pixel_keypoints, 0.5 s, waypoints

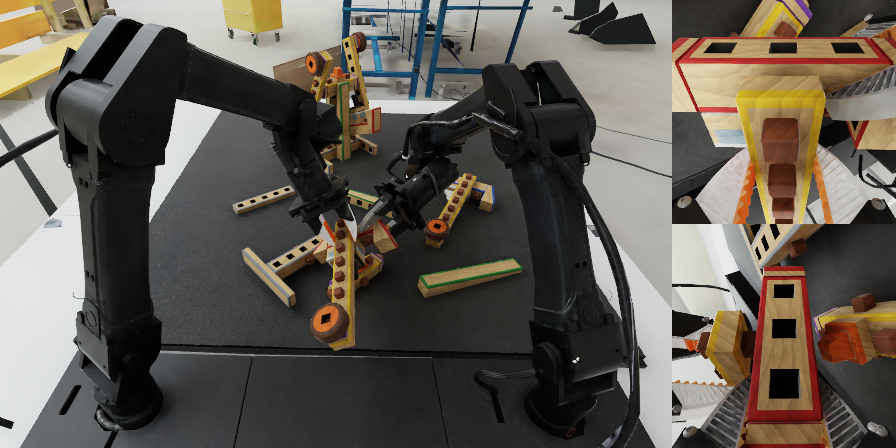R 66 15 672, -76 64 -8, 51 67 54, 31. L 10 20 638, 47 81 34, 87 -36 -34, 31. Camera 557, 1 -77 -64

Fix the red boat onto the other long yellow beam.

R581438480525478478532503470 L473427501517508500498520497
